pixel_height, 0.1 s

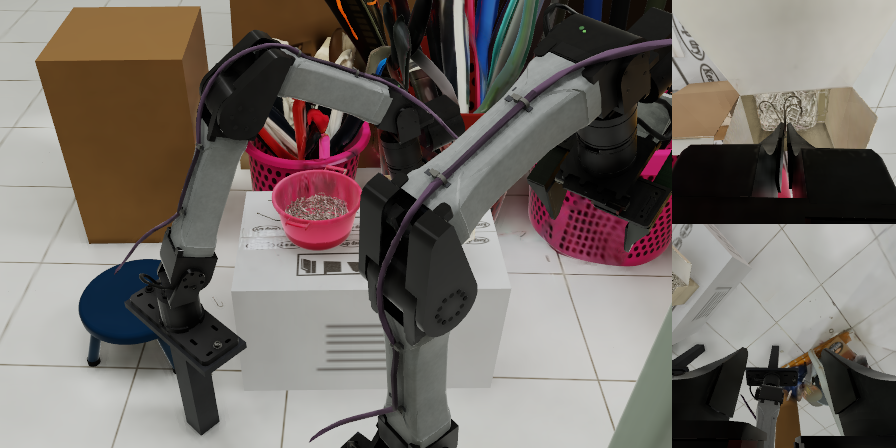R 296 499 634, 34 87 35, 73 -1 -68, 87. L 110 752 924, 26 97 -4, -9 -1 -100, 3. Camera 806, 0 62 78, 100 0 0

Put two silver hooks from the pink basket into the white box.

R593221307 L401216090502511500510
